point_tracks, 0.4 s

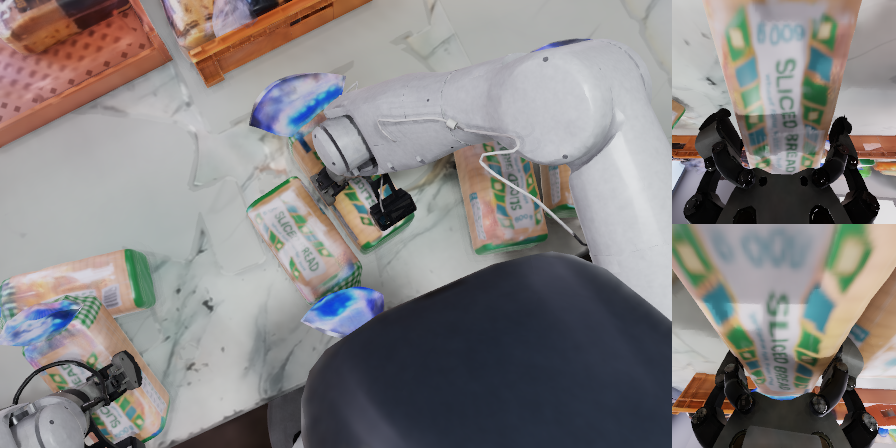R 22 -82 1018, 0 16 99, -83 56 -10, 108. L -377 252 912, -9 -3 100, -88 47 -6, 120. Camera 1072, 0 -17 -99
0: (350.3, 158.5, 0.900)
1: (378.1, 157.4, 1.024)
2: (318.1, 197.3, 1.012)
10: (68.9, 411.1, 0.793)
11: (57.1, 405.8, 0.908)
12: (137.3, 362.3, 0.916)

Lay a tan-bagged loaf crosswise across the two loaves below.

0: (351.2, 158.5, 0.903)
1: (381.4, 155.7, 1.028)
2: (316.1, 199.1, 1.014)
10: (68.7, 409.0, 0.794)
11: (68.7, 397.6, 0.911)
12: (126.0, 366.5, 0.916)
